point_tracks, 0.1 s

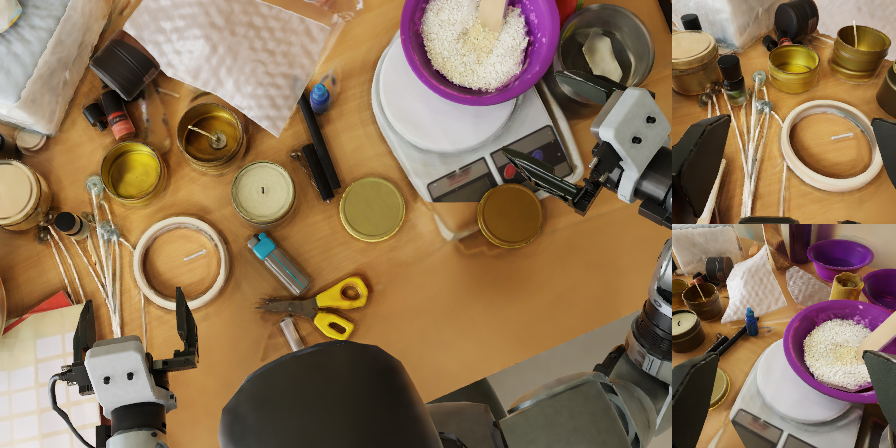R 181 -95 803, -77 -49 42, 59 -79 16, 80. L -194 78 878, -13 -87 47, 99 -14 2, 82. Camera 963, 0 -15 -99
0: (665.0, 179.9, 0.753)
1: (509.0, 160.5, 0.794)
2: (571.1, 73.7, 0.811)
10: (138.9, 425.4, 0.822)
11: (188.0, 297.1, 0.879)
12: (83.5, 311.4, 0.877)

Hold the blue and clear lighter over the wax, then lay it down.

0: (654.8, 165.3, 0.755)
1: (500.5, 172.7, 0.801)
2: (541.6, 82.9, 0.818)
10: (120.2, 422.4, 0.824)
11: (183.5, 300.2, 0.883)
12: (79.2, 303.8, 0.884)
